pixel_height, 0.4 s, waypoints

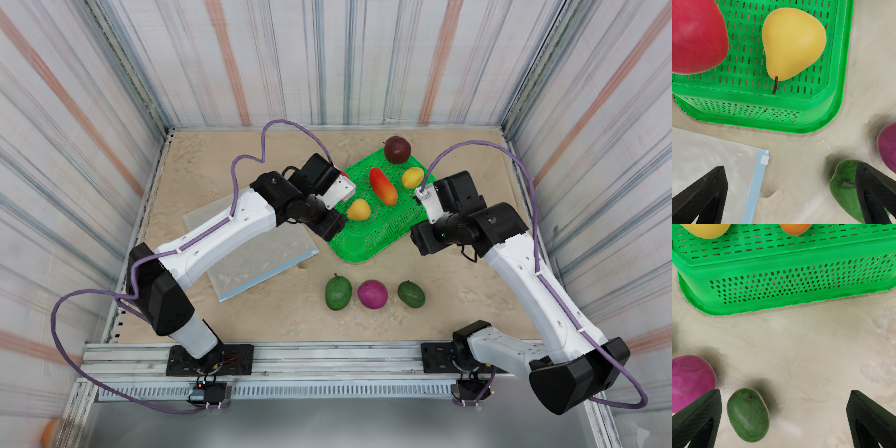R 202 743 401, -19 88 43, 89 -3 45, 66. L -17 753 442, 33 88 33, 70 0 -71, 69. Camera 956, 0 87 49, 100 0 0

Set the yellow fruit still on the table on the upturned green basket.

R427232213500500500501 L321222217500501500501
